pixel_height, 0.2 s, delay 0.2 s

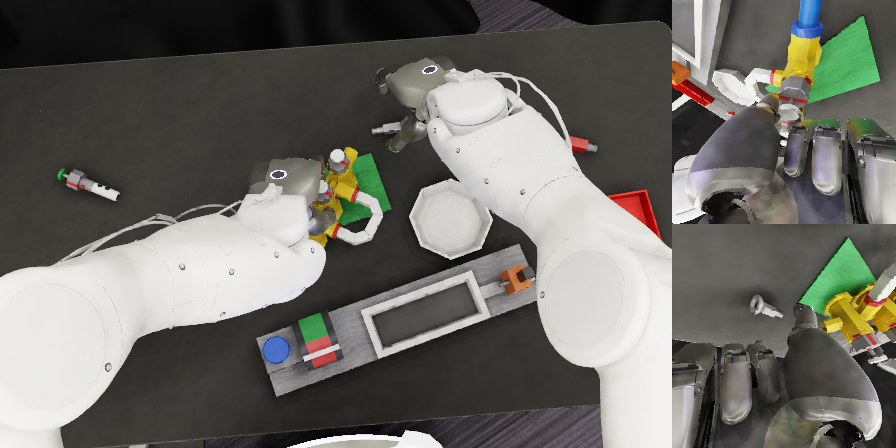R 90 910 399, -14 99 -1, 7 0 -100, 80, tips -59 -53 202, -58 -145 199, -28 -76 99, -8 -78 92, 10 -84 81. L -19 877 261, 22 97 3, -32 5 95, 30, tips -44 81 199, -43 121 200, -19 77 101, 2 79 94, 19 86 84. Camera 956, 0 97 25, 100 0 0

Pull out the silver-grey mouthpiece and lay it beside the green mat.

R395118046500500500503i500500500 L300191085505479507470t500500500i500500500
